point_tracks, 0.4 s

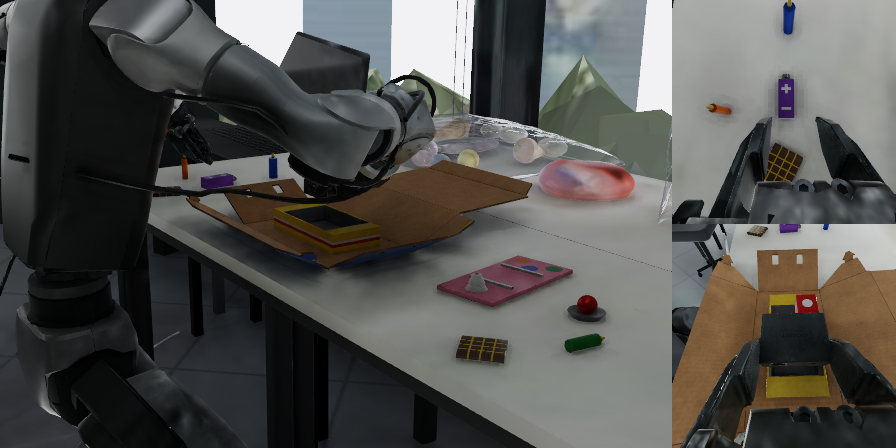R -1 -46 1083, -44 35 82, 85 -13 52, 56. L -214 -106 1372, 46 69 56, 61 22 -76, 42. Camera 326, 0 -96 -27
0: (382.4, 145.5, 0.985)
1: (308.9, 190.3, 1.064)
2: (360.7, 183.5, 1.103)
10: (155.7, 98.4, 1.305)
11: (209.5, 160.0, 1.349)
12: (190.5, 153.9, 1.396)

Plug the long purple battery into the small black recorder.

0: (382.4, 145.7, 0.985)
1: (312.6, 189.9, 1.067)
2: (356.9, 184.1, 1.100)
10: (154.0, 98.3, 1.306)
11: (207.1, 160.4, 1.351)
12: (187.7, 153.8, 1.398)
